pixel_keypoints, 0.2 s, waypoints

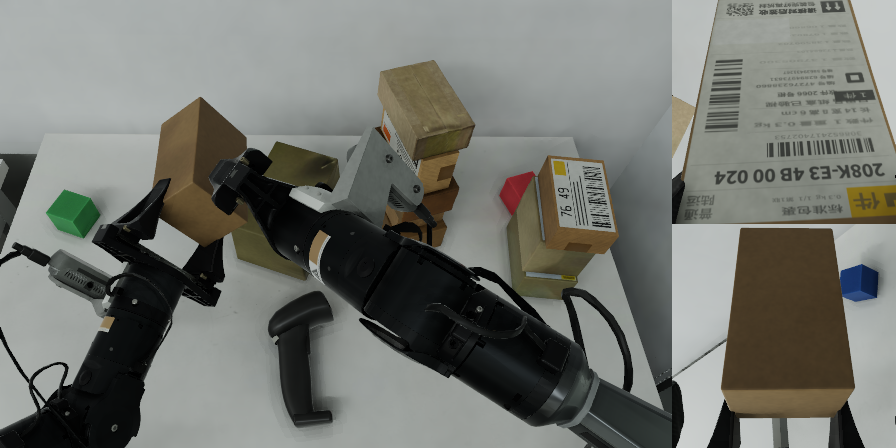R -72 -20 515, -58 -30 76, 58 50 64, 93. L -155 -13 583, 30 -86 42, -57 -51 -64, 73. Camera 779, 3 -55 -83

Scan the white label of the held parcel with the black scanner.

R508591524388491530478565524 L305638500336461523373500479
